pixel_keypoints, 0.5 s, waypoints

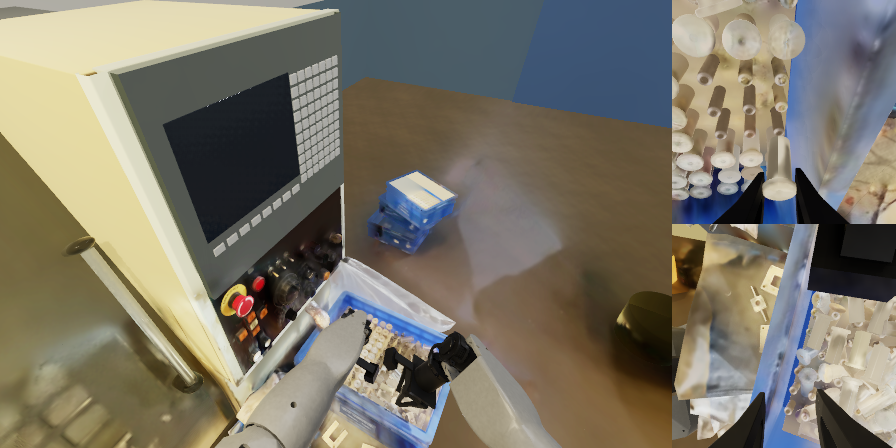R 154 411 792, -49 69 53, 27 -45 85, 31. L -8 394 904, -24 74 63, -45 49 -75, 19. Base. Camera 1049, -3 -76 -65

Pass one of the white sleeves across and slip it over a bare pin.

R597722500563773496565741504 L508685508493725511498711504 B500500500
